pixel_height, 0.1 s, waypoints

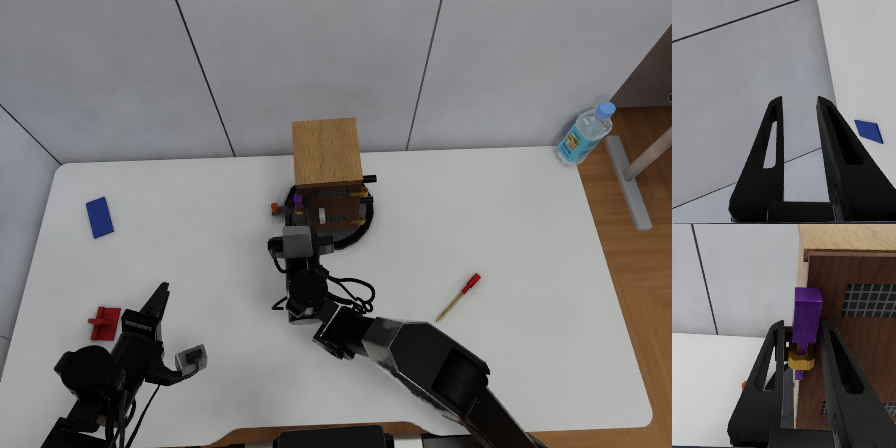R -69 698 358, -9 -7 99, 100 -2 9, 23. L -281 701 204, 17 30 94, -26 93 -25, 23. Camera 879, -1 91 42, 100 1 0

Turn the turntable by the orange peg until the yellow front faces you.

R299205192502499504501 L163294179500500500501
